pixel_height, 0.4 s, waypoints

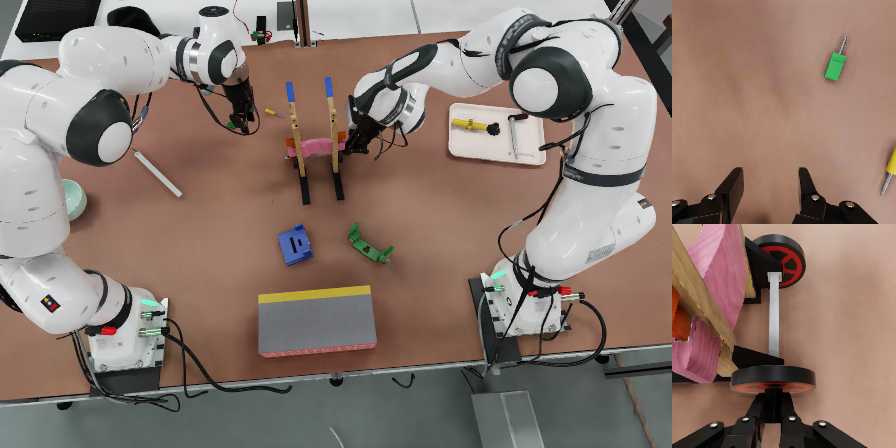R 23 1006 724, -52 85 -5, -14 -2 99, 16. L -282 947 778, 2 99 -11, 19 11 98, 48. Camera 1050, -1 91 42, 100 1 0

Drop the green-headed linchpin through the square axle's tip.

R347149044500500500484 L237116079530534550500
